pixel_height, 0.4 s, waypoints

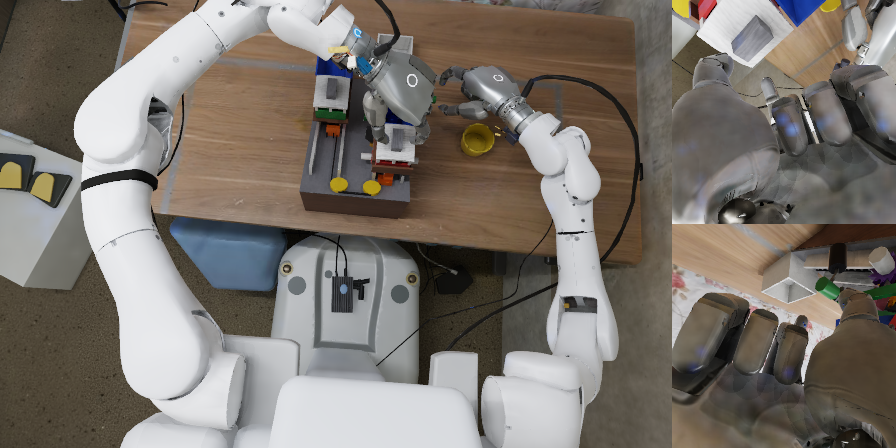R 248 856 469, -39 89 22, -4 22 -97, 41, tips -65 -135 237, -62 -189 238, -29 -143 139, -8 -144 134, 11 -149 126. L 115 702 302, 7 100 -2, 100 -7 -4, 36, tips -66 144 221, -65 190 222, -33 153 124, -12 156 120, 8 161 112. Camera 1037, 0 98 20, 100 0 0

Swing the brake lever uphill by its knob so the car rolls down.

R441097167498504511499l500500500 L399138335500500500502t500500500i500499500r500500500
